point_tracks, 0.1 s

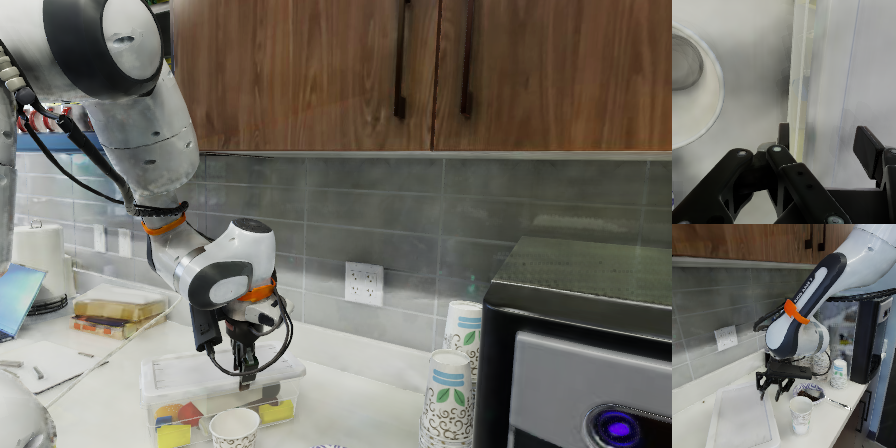R -195 313 836, -16 91 38, -41 -41 81, 52. Camera 559, 3 -99 -12
0: (245.5, 328.6, 0.790)
1: (245.3, 389.0, 0.807)
2: (237.4, 363.7, 0.865)

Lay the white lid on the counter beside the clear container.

0: (246.5, 331.1, 0.801)
1: (245.9, 390.5, 0.817)
2: (238.1, 365.3, 0.876)
